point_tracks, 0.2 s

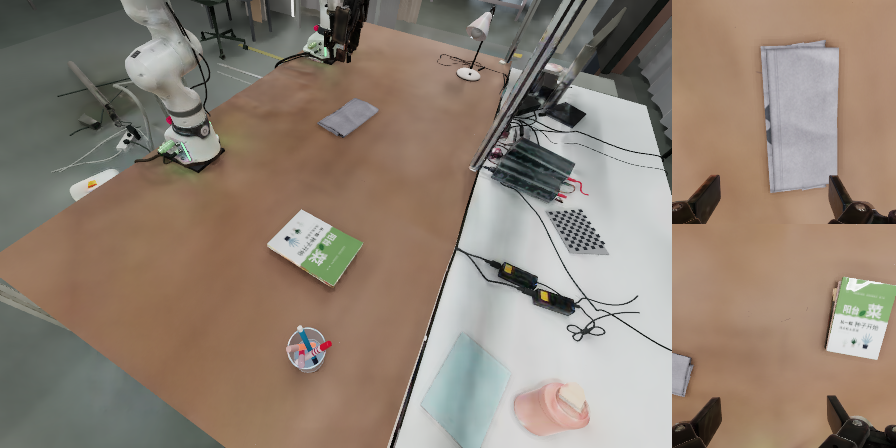R 27 -398 661, -10 58 81, -36 73 -58, 87. L 18 -685 1194, 4 71 70, 77 43 -48, 87. Camera 777, 7 -59 -80
0: (355.7, -11.2, 0.564)
1: (354.8, 44.7, 0.692)
2: (339.3, 62.6, 0.630)
10: (339.1, 27.2, 1.110)
11: (350.3, 63.3, 1.169)
12: (330.5, 59.5, 1.220)

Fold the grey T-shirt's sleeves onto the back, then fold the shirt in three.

10: (340.3, 23.0, 1.096)
11: (350.6, 60.1, 1.159)
12: (330.7, 55.2, 1.207)
